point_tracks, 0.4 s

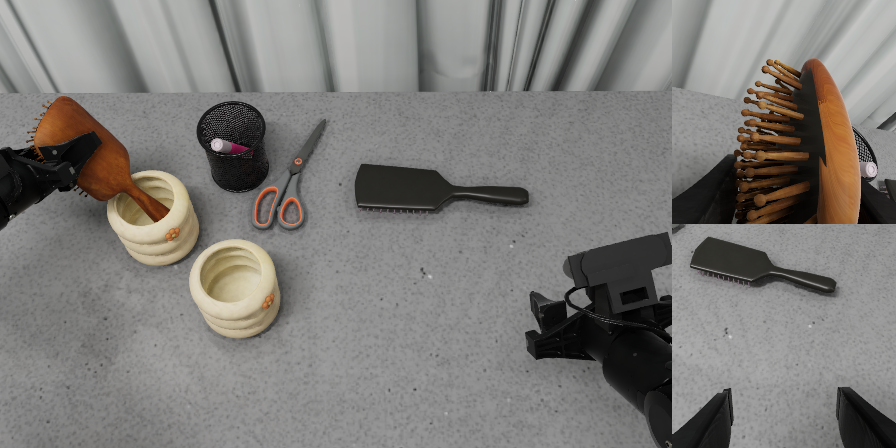R 233 74 706, -18 -26 95, 97 -22 12, 54. L -316 -93 834, 44 -55 71, 84 -1 -54, 44. Camera 861, -1 -48 -88
0: (636.3, 348.9, 0.592)
1: (532.2, 306.1, 0.701)
2: (600.6, 288.7, 0.710)
10: (-9.2, 199.7, 0.749)
11: (88.0, 144.3, 0.816)
12: (53.5, 148.3, 0.851)

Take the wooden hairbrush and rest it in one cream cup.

0: (636.3, 348.9, 0.592)
1: (532.1, 306.2, 0.701)
2: (600.7, 288.6, 0.710)
10: (-6.2, 207.8, 0.763)
11: (83.3, 157.3, 0.838)
12: (73.9, 158.3, 0.850)
